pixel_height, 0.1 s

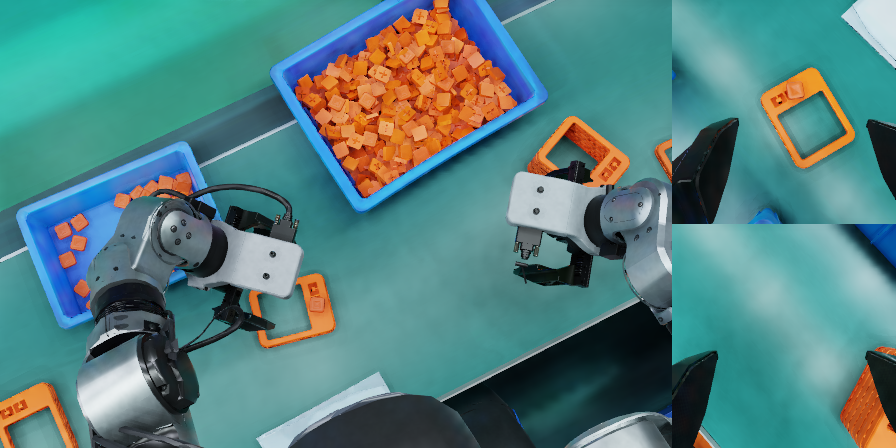R 198 945 187, -45 89 10, 24 1 97, 81. L -58 943 130, 56 81 -18, -29 -2 -96, 74. Camera 1029, 0 98 20, 100 0 0

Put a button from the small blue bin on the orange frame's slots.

done
